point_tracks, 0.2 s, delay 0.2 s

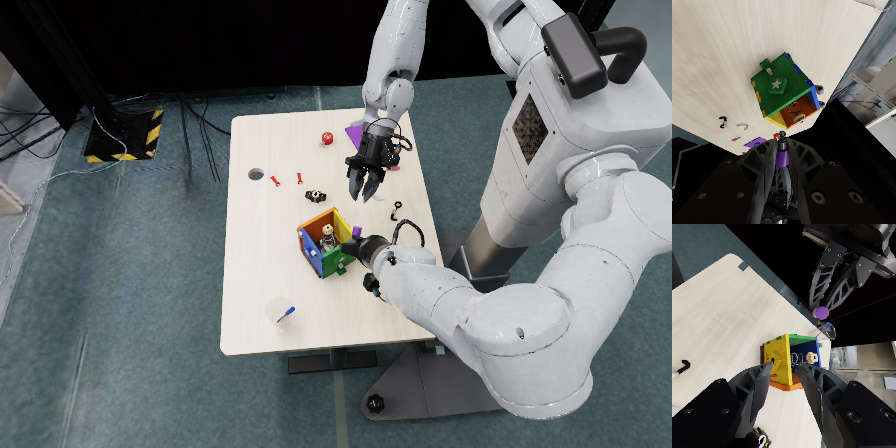R 58 -69 1061, -23 92 31, -74 4 -67, 34. L 48 34 989, -34 -24 91, -92 -11 -37, 9. Camera 1071, 0 -50 -86
0: (371.5, 148.9, 1.024)
1: (366.8, 196.3, 1.079)
2: (351.5, 196.3, 1.042)
10: (379.0, 254.4, 0.879)
11: (351.0, 238.1, 0.983)
12: (362.5, 239.3, 0.994)

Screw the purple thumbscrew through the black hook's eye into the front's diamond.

0: (362.0, 156.9, 0.995)
1: (359.5, 207.7, 1.035)
2: (339.9, 205.0, 1.008)
10: (375.4, 255.8, 0.873)
11: (348.5, 237.9, 0.976)
12: (356.3, 239.0, 0.984)
